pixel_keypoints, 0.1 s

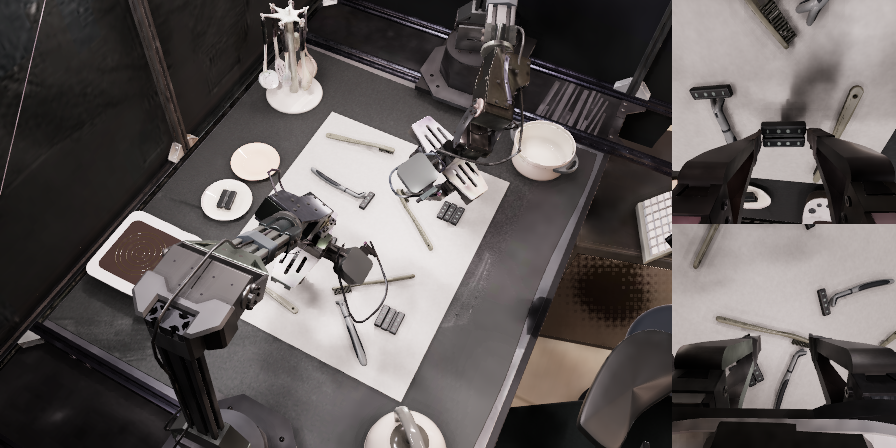R 144 -61 1065, -34 43 84, -61 -78 15, 36. L -68 68 1097, -18 39 90, -46 78 -43, 40. Camera 989, 0 -56 -83

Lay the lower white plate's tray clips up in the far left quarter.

R626412489595467500578429492 L474520513459566518465553503
